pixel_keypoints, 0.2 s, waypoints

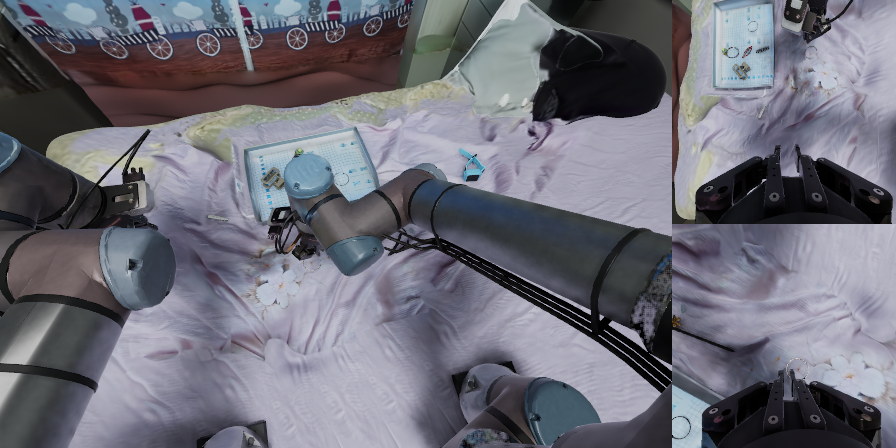R -45 62 720, -1 44 90, -68 66 -33, 11. L -357 22 556, -3 28 96, 23 94 -26, 24. Camera 785, 0 -41 -91

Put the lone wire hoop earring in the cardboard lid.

R479515541487536536477552533 L268489500315532501314503498
